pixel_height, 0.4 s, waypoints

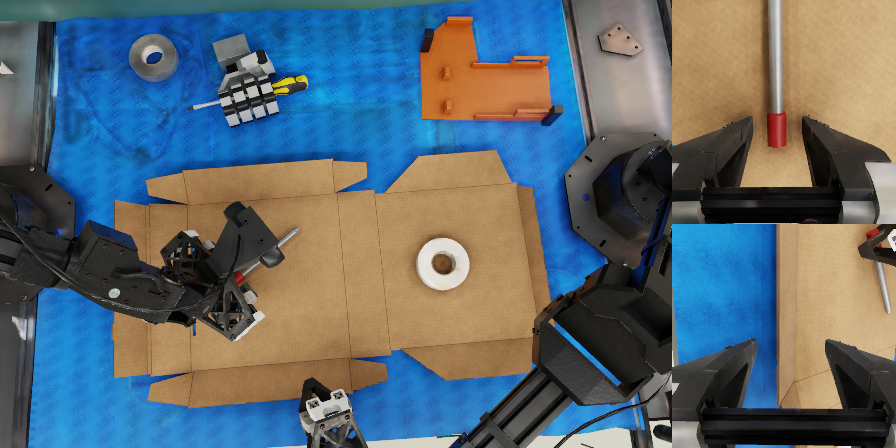R -28 716 -90, -36 72 59, -8 -65 75, 51. L -146 754 75, 19 97 17, 65 1 -76, 32. Camera 771, 0 98 21, 100 0 0

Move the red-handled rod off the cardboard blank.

R312411077498500504499 L237277016499498499468
